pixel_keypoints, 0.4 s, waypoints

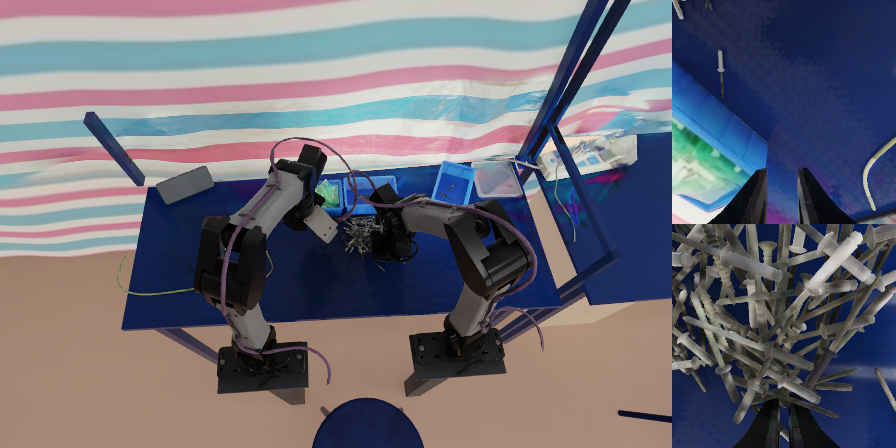R 120 90 1039, -18 50 85, 98 7 16, 4. L -82 -8 994, -3 34 94, -59 76 -29, 15. Camera 973, -2 -48 -88

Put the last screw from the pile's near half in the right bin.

R561516502545553498551553497 L465467500463505499473485501
